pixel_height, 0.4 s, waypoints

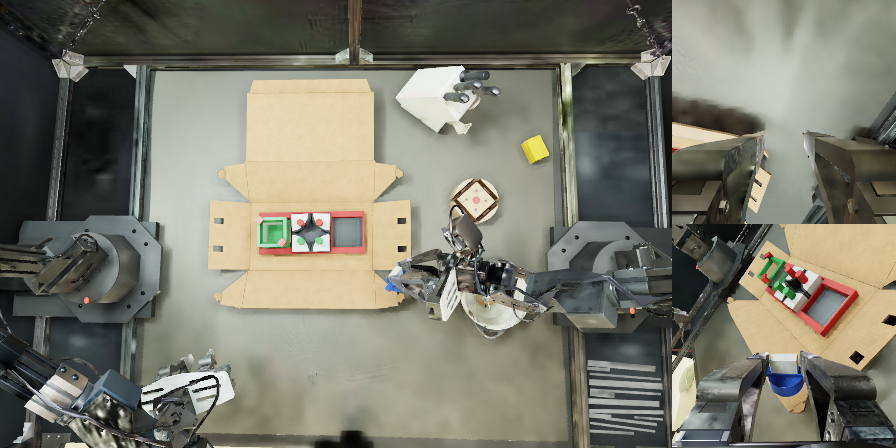R 84 748 -6, -85 50 16, 49 62 61, 27. L -249 740 -149, -6 97 24, -97 1 -26, 29. Camera 860, -3 99 10, 100 3 0

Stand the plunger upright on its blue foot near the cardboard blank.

R346334117550481520484 L201359120500501501499
